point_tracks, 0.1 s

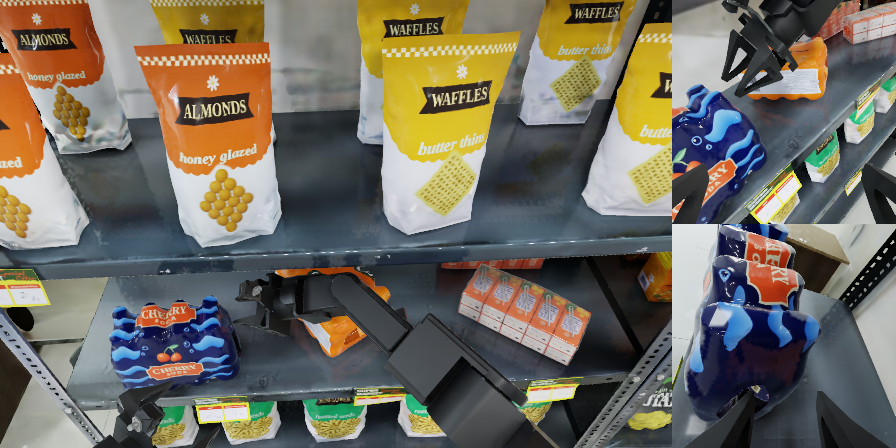R -176 160 899, -88 21 43, 0 -90 43, 40. L -220 280 729, 52 -34 78, 78 57 -27, 99. Camera 869, -2 -73 -68
0: (295.6, 301.8, 0.847)
1: (239.6, 326.6, 0.886)
2: (242.4, 294.9, 0.912)
10: (119.4, 469.4, 0.635)
11: (217.2, 437.9, 0.713)
12: (162.2, 384.4, 0.745)

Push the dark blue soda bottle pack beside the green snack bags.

0: (295.1, 303.8, 0.848)
1: (239.1, 328.7, 0.887)
2: (242.1, 296.8, 0.913)
10: (119.4, 469.3, 0.635)
11: (217.4, 438.0, 0.713)
12: (162.0, 384.1, 0.745)
